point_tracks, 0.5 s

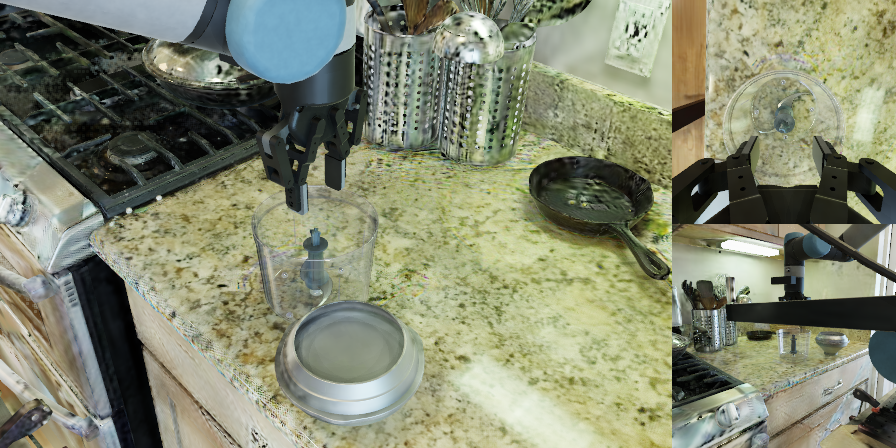R -20 -39 727, 0 80 60, 64 -46 61, 48. Camera 552, 0 -80 -60
0: (314.1, 77.4, 0.656)
1: (294.0, 200.6, 0.706)
2: (338.1, 172.1, 0.748)

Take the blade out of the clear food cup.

0: (314.2, 119.0, 0.681)
1: (295.1, 235.1, 0.731)
2: (337.6, 205.6, 0.773)
